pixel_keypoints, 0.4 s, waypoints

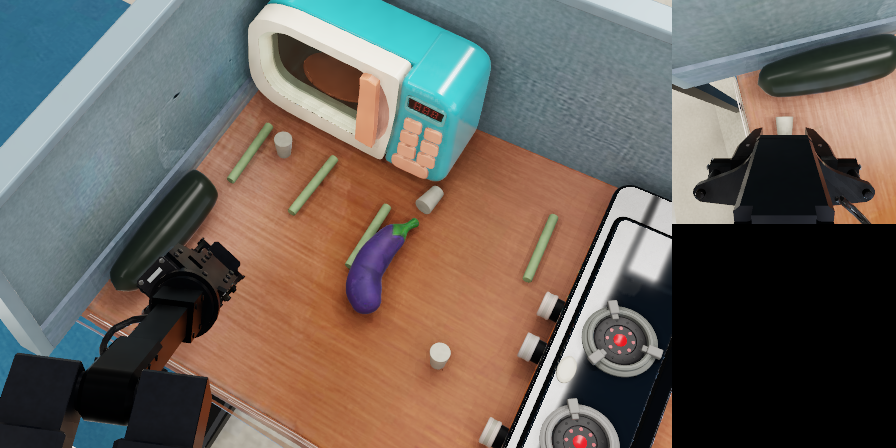R -149 74 887, -30 19 94, 72 -60 35, 39. Camera 857, 0 -49 -87

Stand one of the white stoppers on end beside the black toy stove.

R366616538324662535368609532
